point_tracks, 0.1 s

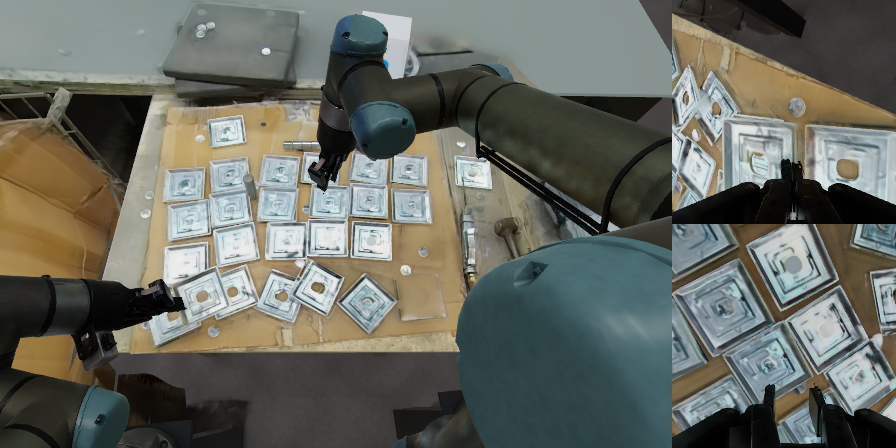R -19 -90 759, -17 53 83, -52 66 -54, 31. L -289 145 665, 44 18 88, -79 54 28, 2. Camera 752, 4 -45 -89
0: (337.1, 137.6, 0.660)
1: (333.3, 172.8, 0.773)
2: (320.0, 187.6, 0.745)
10: (110.3, 305.5, 0.560)
11: (171.4, 307.6, 0.669)
12: (179.6, 301.6, 0.662)

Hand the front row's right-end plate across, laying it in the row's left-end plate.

0: (337.4, 112.6, 0.696)
1: (334.7, 146.9, 0.812)
2: (327.6, 163.4, 0.786)
10: (85.6, 315.9, 0.560)
11: (151.6, 315.5, 0.668)
12: (158.7, 310.1, 0.663)
